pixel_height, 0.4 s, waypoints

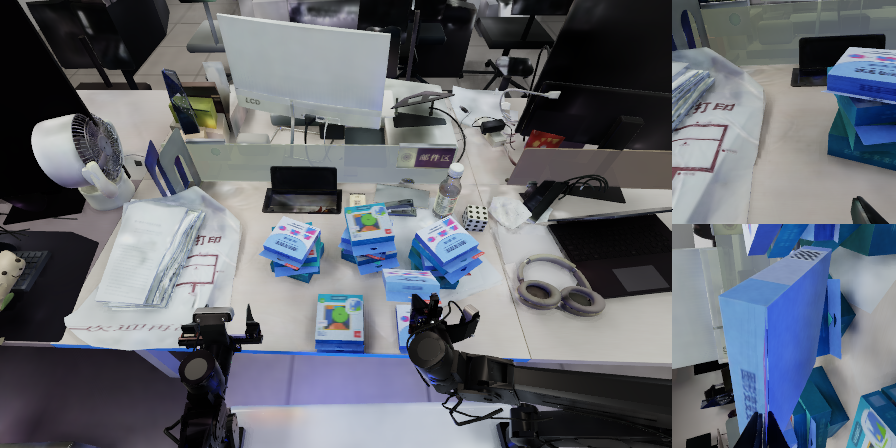R 156 667 337, -11 29 95, -3 95 -30, 2. L -255 716 340, -6 15 99, 100 7 5, 88. Camera 858, -1 77 63, 100 2 0

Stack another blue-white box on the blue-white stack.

R427315150499497500498 L228310142
